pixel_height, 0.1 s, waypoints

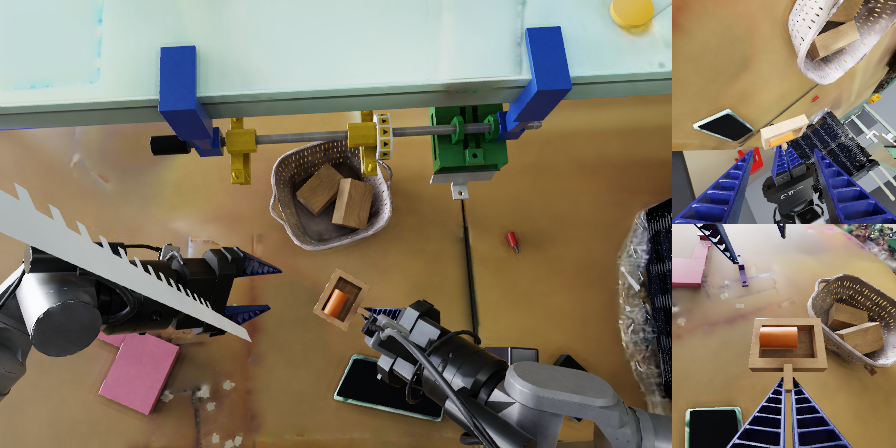R 48 782 50, -63 62 46, 48 -14 86, 8. L -100 735 83, 72 67 15, 31 -51 80, 61. Camera 924, 0 97 24, 100 0 0

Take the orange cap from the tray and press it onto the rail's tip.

R357318127502496501492 L274294181496501501495
